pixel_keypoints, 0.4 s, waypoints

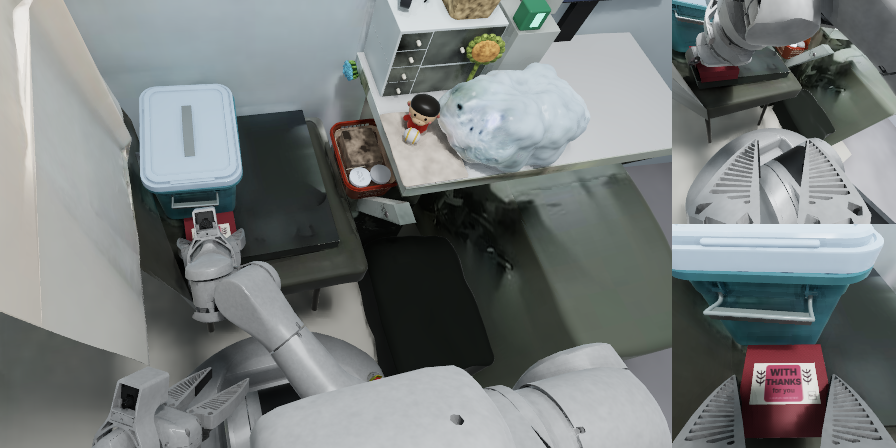R -268 31 1019, -25 -19 95, 96 -16 22, 116. L -179 253 757, 37 -14 92, 93 13 -36, 62. Camera 982, 14 -45 -88

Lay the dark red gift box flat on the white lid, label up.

R378541504348529505406515502 L338794500410745501369727499
